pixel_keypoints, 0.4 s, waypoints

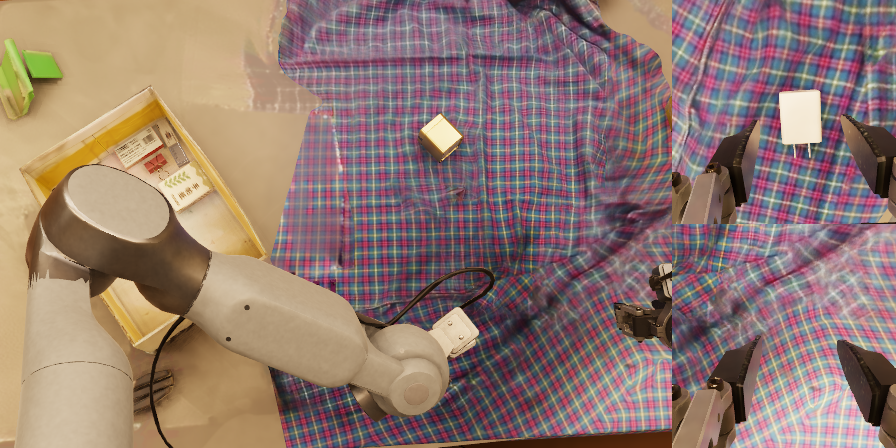R 402 110 1090, -3 -8 100, 100 -9 3, 52. L 123 191 1168, 14 13 98, 57 80 -18, 53. Camera 1238, 0 -23 -97

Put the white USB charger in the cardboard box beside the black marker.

R838650500770627500826619500 L579708529597732526570675525
